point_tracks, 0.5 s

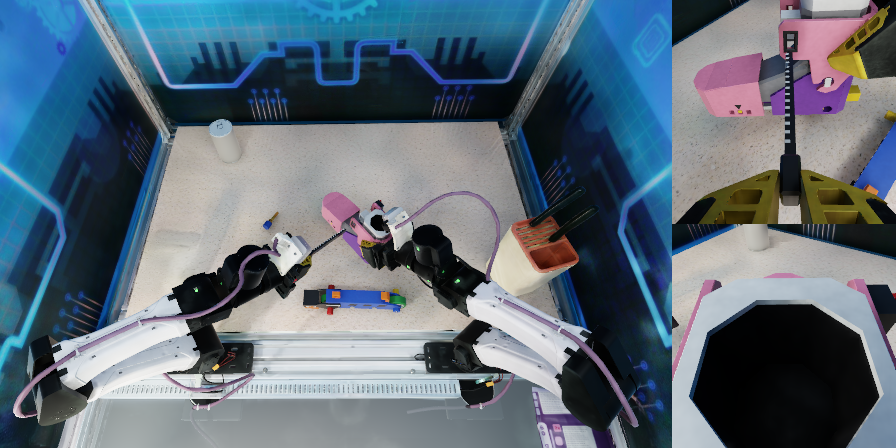R 98 25 884, -60 -39 70, 77 -54 35, 73. L -68 73 820, 66 -29 69, 63 71 -31, 10. Camera 951, -2 -49 -87
0: (415.6, 258.1, 0.800)
1: (363.0, 245.8, 0.868)
2: (391.7, 224.2, 0.901)
10: (260.8, 279.0, 0.737)
11: (309.0, 262.6, 0.815)
12: (300.8, 252.6, 0.824)

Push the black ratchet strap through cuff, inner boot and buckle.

0: (415.6, 258.1, 0.800)
1: (365.0, 244.3, 0.870)
2: (389.8, 225.6, 0.898)
10: (267.6, 276.1, 0.743)
11: (313.3, 258.4, 0.823)
12: (307.6, 251.8, 0.830)
